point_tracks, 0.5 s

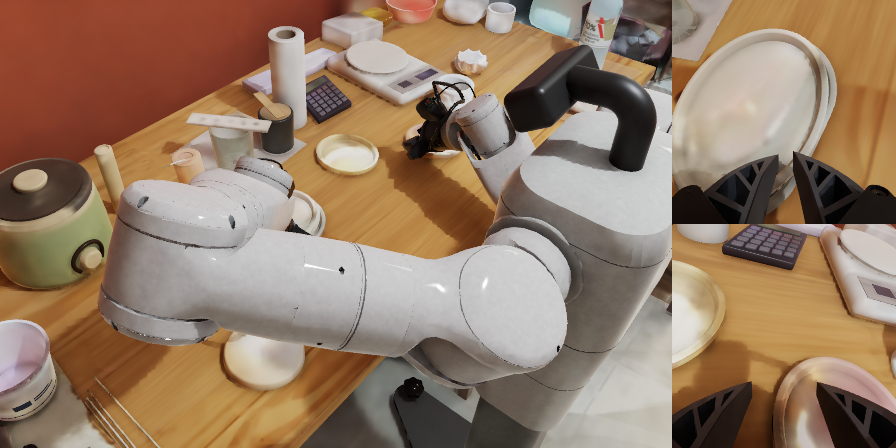R 170 -180 1318, -41 -5 91, 72 -64 28, 45. L -99 23 1055, 4 20 98, 94 34 -10, 21. Camera 810, 1 -73 -69
0: (447.4, 135.9, 1.209)
1: (405.1, 149.3, 1.309)
2: (425.7, 131.2, 1.327)
10: (268.1, 223.3, 0.937)
11: (289.1, 241.4, 1.053)
12: (267.1, 233.3, 1.057)

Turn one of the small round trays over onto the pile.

0: (447.4, 135.8, 1.209)
1: (405.0, 149.2, 1.309)
2: (425.5, 131.2, 1.327)
10: (221.3, 289.1, 0.856)
11: (256.3, 289.8, 0.972)
12: (231.9, 298.2, 0.975)
